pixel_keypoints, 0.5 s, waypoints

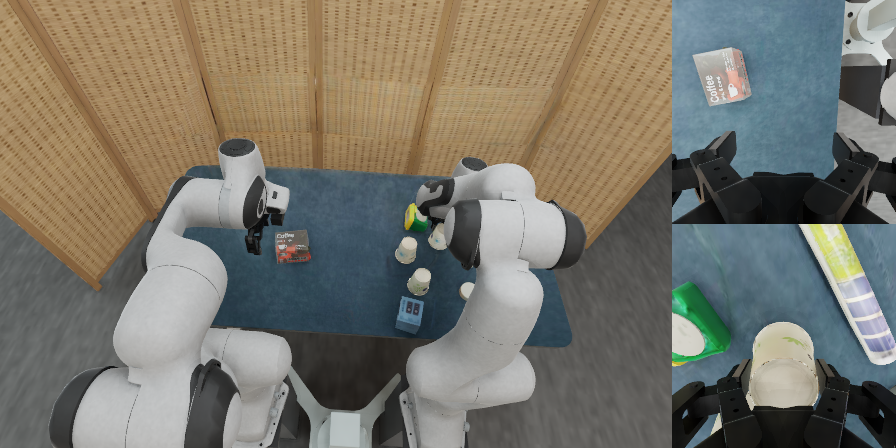R 363 28 1272, -3 58 81, 75 55 -37, 57. L -200 37 1001, -2 58 82, -9 81 -58, 85. Camera 1152, 1 -56 -83

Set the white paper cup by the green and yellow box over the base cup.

R623462442603488447622505449
